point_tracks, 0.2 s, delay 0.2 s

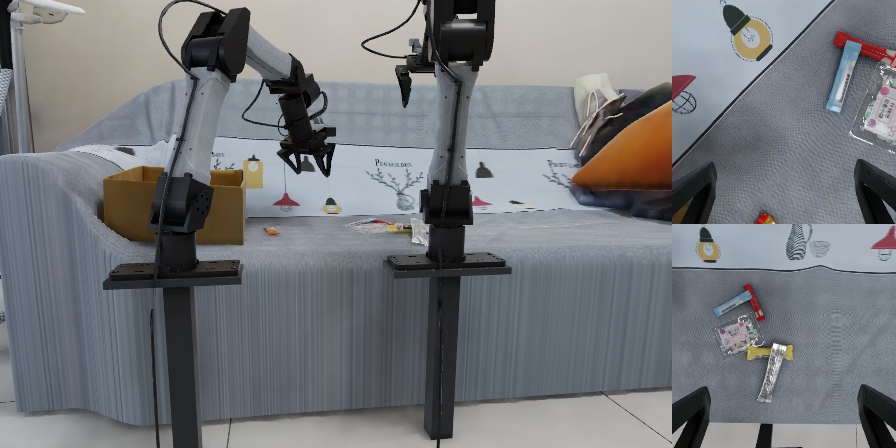R 202 -276 1069, -5 79 61, 99 -5 15, 98. L -60 -135 1190, 23 81 53, 81 14 -57, 89. Camera 226, 0 -98 -18
0: (436.3, 45.9, 0.995)
1: (400.8, 100.6, 1.060)
2: (451.5, 100.2, 1.078)
10: (298.6, 125.3, 1.126)
11: (329.5, 171.6, 1.159)
12: (295.3, 168.2, 1.222)

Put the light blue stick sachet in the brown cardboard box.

0: (436.3, 45.8, 0.995)
1: (400.8, 100.6, 1.060)
2: (451.5, 100.1, 1.078)
10: (321.5, 138.0, 1.142)
11: (352.6, 183.4, 1.160)
12: (323.4, 179.1, 1.240)
